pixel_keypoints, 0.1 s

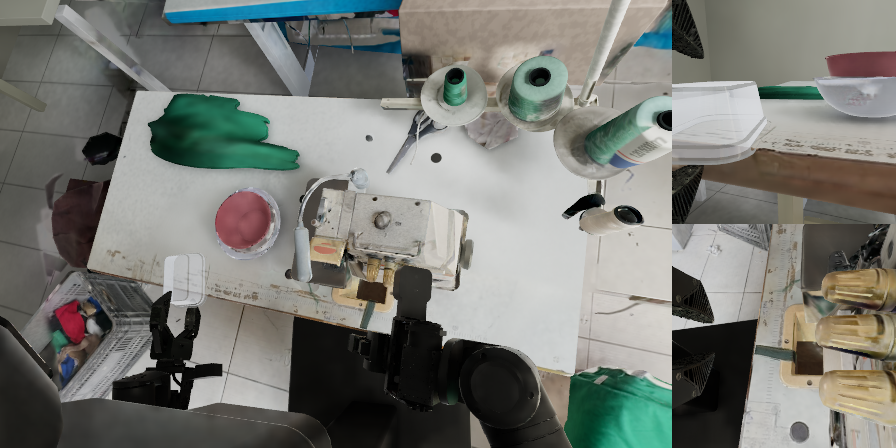R 61 220 711, -18 19 97, 97 19 14, 29. L -379 161 947, 0 -92 39, 26 37 89, 89. Camera 858, -26 -20 -94

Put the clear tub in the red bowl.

R553690500519675499546681500 L332673478353602475325589479
